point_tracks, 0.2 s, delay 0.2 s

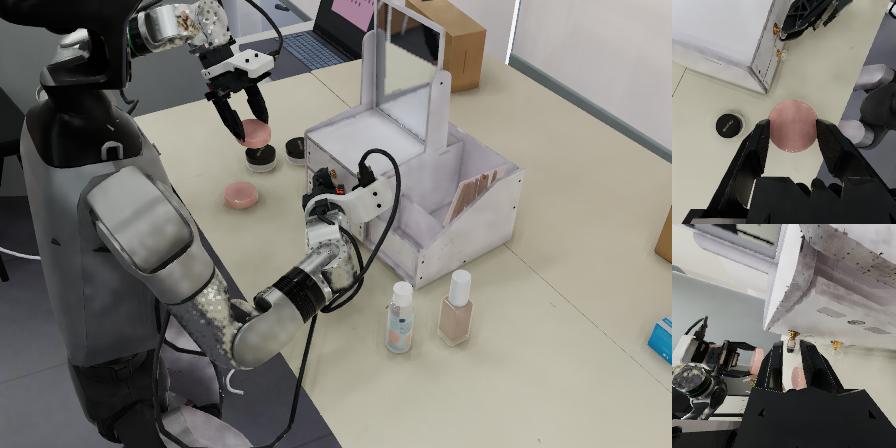R -15 -67 1052, -4 -54 84, 29 80 53, 17. L -128 -147 1086, 41 86 31, -61 51 -61, 45. Camera 712, 0 -77 -64
0: (327.8, 222.8, 0.951)
1: (321.7, 168.3, 1.042)
2: (329.3, 189.3, 1.062)
10: (215.9, 55.0, 1.049)
11: (237.2, 137.4, 1.067)
12: (266.3, 119.2, 1.106)

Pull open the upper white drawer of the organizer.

0: (309.6, 229.6, 0.937)
1: (302.9, 178.4, 1.031)
2: (308.0, 190.9, 1.043)
10: (216.0, 55.0, 1.049)
11: (238.4, 136.7, 1.068)
12: (265.2, 120.0, 1.105)
